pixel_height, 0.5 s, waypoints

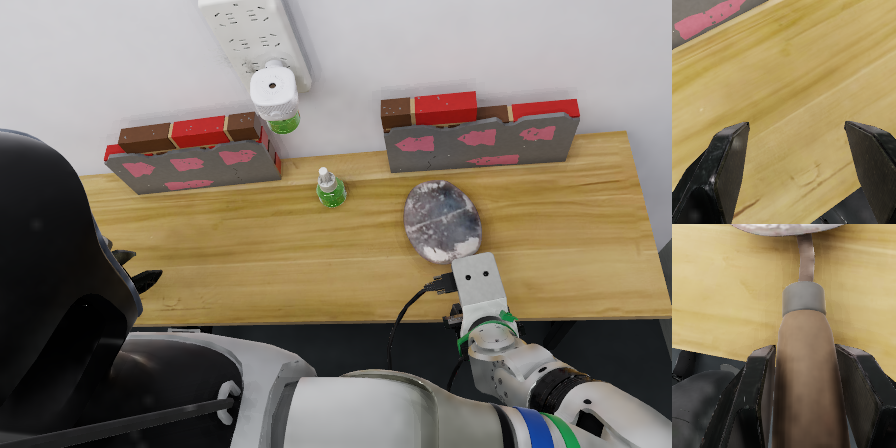R 50 683 209, -9 80 60, 99 0 15, 31. L -413 623 281, 41 67 62, 83 0 -55, 55. Camera 717, -17 88 45, 98 20 0

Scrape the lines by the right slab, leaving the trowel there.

R474309036501502501469 L142265094500500500501
